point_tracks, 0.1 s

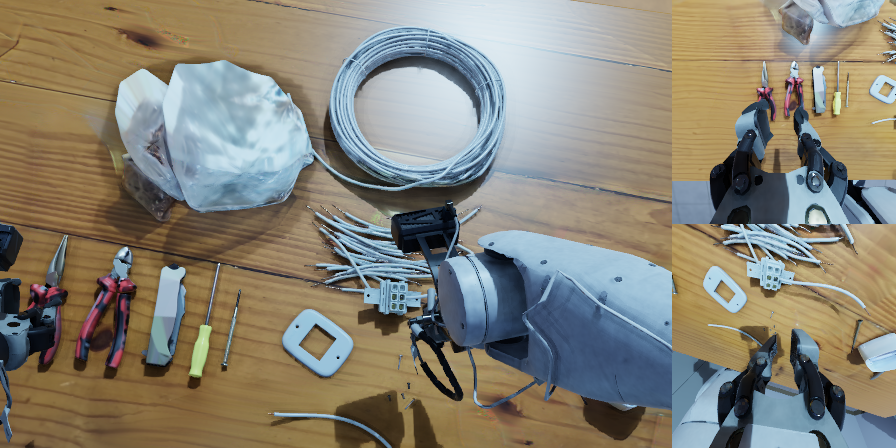R 119 121 932, -11 24 96, 97 -18 16, 18. L -328 89 880, 9 -27 96, 99 15 -5, 31. Camera 1029, 0 -34 -94
0: (467.5, 316.0, 0.816)
1: (423.7, 332.5, 0.929)
2: (455.0, 326.0, 0.935)
10: (-22.5, 352.4, 0.765)
11: (56.8, 309.8, 0.879)
12: (11.5, 302.5, 0.881)

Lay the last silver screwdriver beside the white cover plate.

0: (500.0, 316.1, 0.819)
1: (455.2, 335.4, 0.932)
2: (486.8, 327.2, 0.937)
10: (-22.4, 352.3, 0.765)
11: (57.1, 309.8, 0.879)
12: (11.4, 302.4, 0.881)
